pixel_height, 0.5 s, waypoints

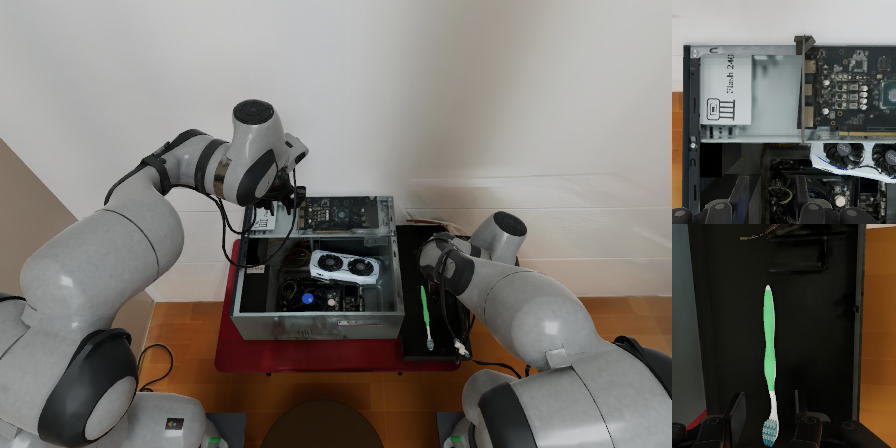R 269 1009 439, -17 99 -1, 99 17 1, 40. L -145 816 590, 0 99 13, 100 0 1, 36. Camera 1128, -1 83 56, 100 1 0

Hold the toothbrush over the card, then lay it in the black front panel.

R442298129502501501501 L281210312500500500499
